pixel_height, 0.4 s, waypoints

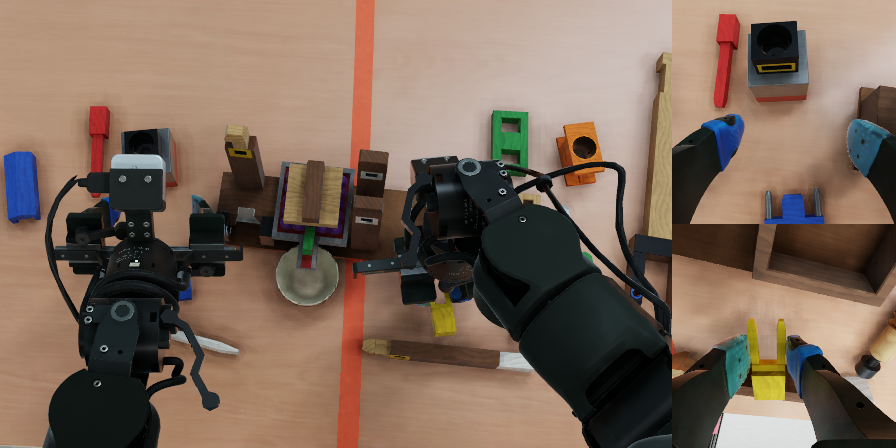R 98 880 197, 0 99 -16, 99 2 11, 19. L -168 847 273, -5 66 75, 100 7 1, 64. Camera 914, 0 96 29, 100 0 0

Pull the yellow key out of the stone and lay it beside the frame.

R442296018499497497481 L149188057495493495499
